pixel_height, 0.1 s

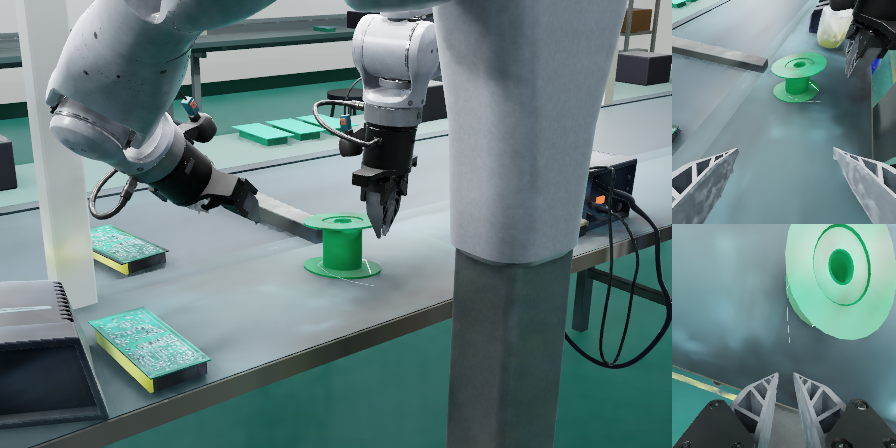R 64 368 1071, -5 100 2, 53 1 85, 13. L -137 322 982, 39 67 63, 85 0 -53, 82. Camera 460, 0 32 95, 100 0 0

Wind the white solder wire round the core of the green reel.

R373245065506510506501 L228217138500500500501
